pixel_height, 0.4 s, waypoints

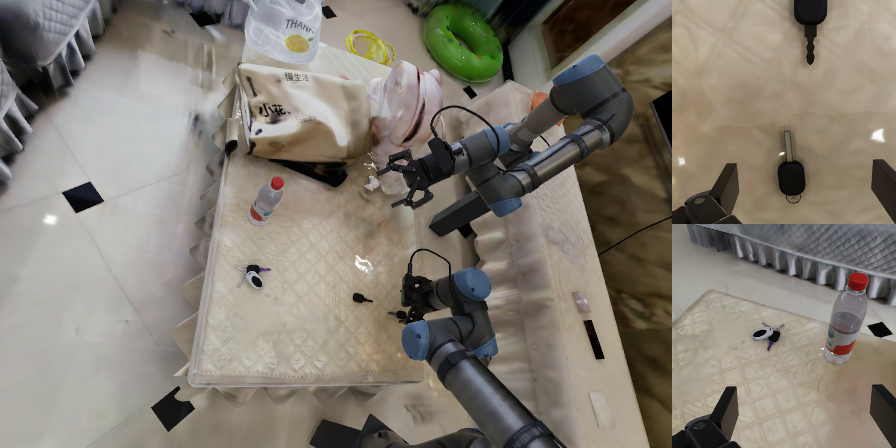R 407 663 437, -75 57 -33, -41 0 91, 87. L 586 892 195, 0 100 0, 15 0 99, 87. Camera 957, 35 84 41, 92 -38 0

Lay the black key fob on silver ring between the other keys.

R384191294500500500501 L403313019500500500499
